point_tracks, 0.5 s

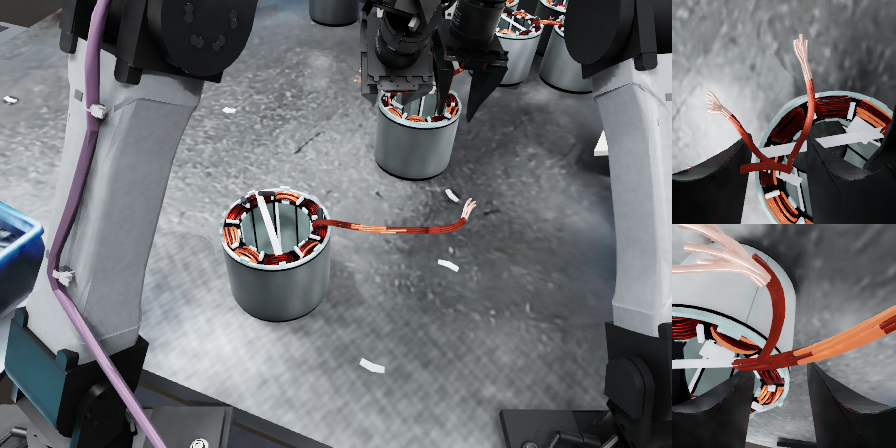R 163 -160 683, -12 65 75, 99 6 10, 39. L 73 -179 688, -3 0 100, 100 -1 3, 38. Camera 456, 2 -70 -71
0: (484.5, 25.2, 0.593)
1: (433.6, 106.0, 0.680)
2: (475.0, 109.7, 0.687)
10: (402.3, 68.1, 0.568)
11: (409.4, 94.8, 0.689)
12: (367.6, 95.0, 0.687)

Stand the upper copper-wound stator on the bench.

0: (489.6, 26.4, 0.597)
1: (440.2, 106.4, 0.687)
2: (486.7, 109.8, 0.689)
10: (395.3, 75.4, 0.573)
11: (409.0, 103.2, 0.693)
12: (364.8, 103.5, 0.694)
